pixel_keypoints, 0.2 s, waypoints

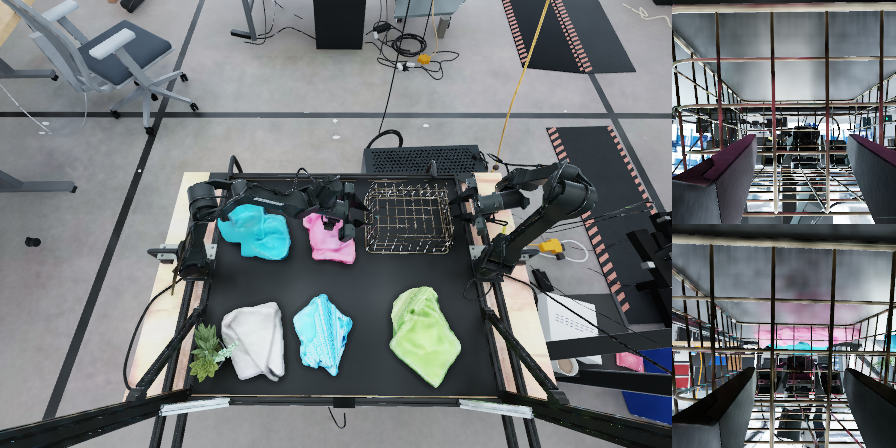R 384 -46 933, -90 17 40, -1 91 -41, 48. L 97 -24 913, 87 21 44, 1 -91 41, 49. Camera 910, 0 -42 -91

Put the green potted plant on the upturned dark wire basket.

R666466487623462489627493484 L477472486516473457509509478
